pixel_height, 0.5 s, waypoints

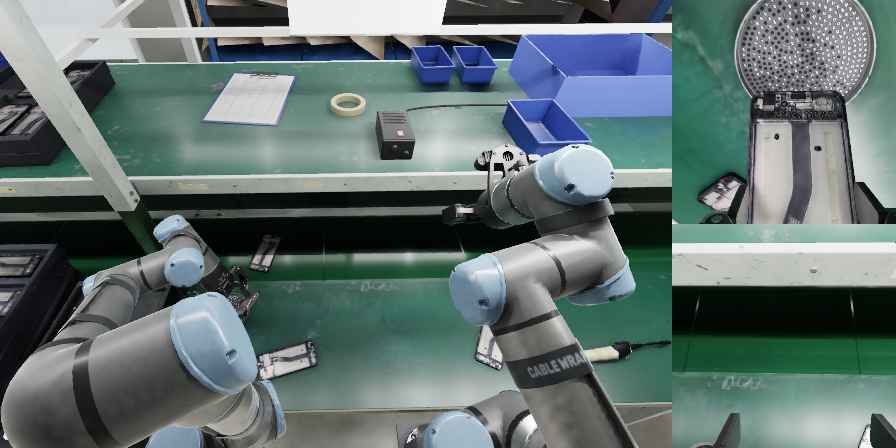R 282 528 476, -4 85 52, 100 2 3, 88. L -274 873 458, 37 91 -17, 41 1 91, 74. Camera 975, 0 75 66, 100 0 0

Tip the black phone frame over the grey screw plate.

L258307096511515519488
